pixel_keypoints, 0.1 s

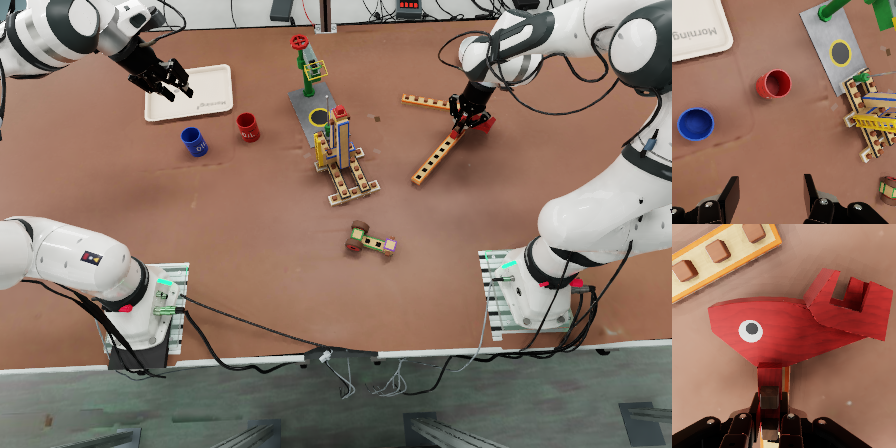R 385 -302 1176, -15 56 81, 76 59 -27, 19. L -387 -320 933, 37 34 86, 92 -3 -39, 57. Camera 1030, -1 -39 -92

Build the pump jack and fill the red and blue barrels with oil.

R640309496619354495625360499 L306257500359305499333312502
